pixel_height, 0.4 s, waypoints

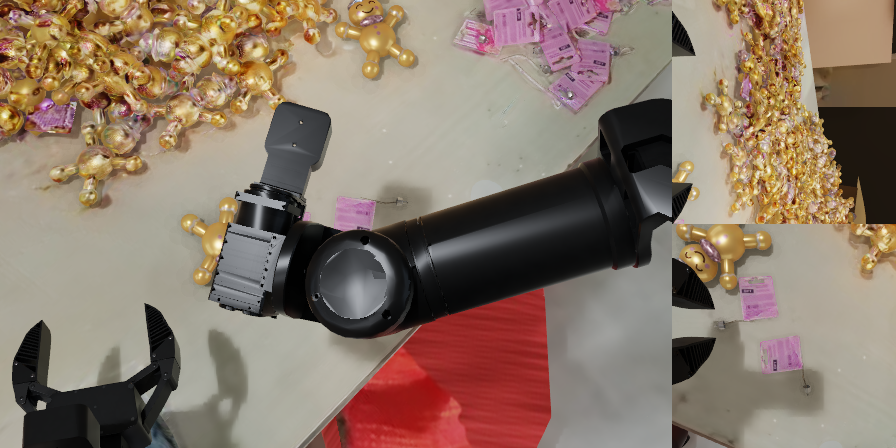R -41 825 267, 7 96 28, 97 1 -26, 23. L -229 780 204, -17 24 96, 99 1 17, 94. Camera 920, 0 94 35, 100 0 0

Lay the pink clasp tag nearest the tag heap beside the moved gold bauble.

done
